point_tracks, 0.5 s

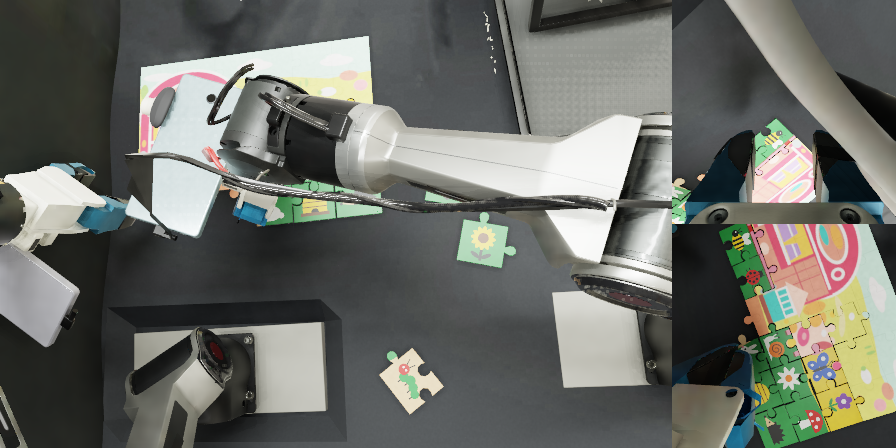R -93 -34 705, -19 9 98, 32 -93 15, 0. L -273 -35 701, 4 -7 100, -82 -58 -1, 51. Camera 703, -16 -21 -96
0: (265.8, 179.3, 0.588)
1: (255.5, 203.6, 0.703)
2: (261.2, 188.2, 0.706)
10: (55.6, 198.0, 0.581)
11: (82.7, 177.7, 0.701)
12: (131.7, 212.4, 0.701)

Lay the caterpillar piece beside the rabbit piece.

0: (263.8, 177.7, 0.582)
1: (251.8, 202.0, 0.697)
2: (257.6, 186.4, 0.700)
10: (55.6, 198.0, 0.581)
11: (83.0, 177.9, 0.701)
12: (131.5, 212.3, 0.701)
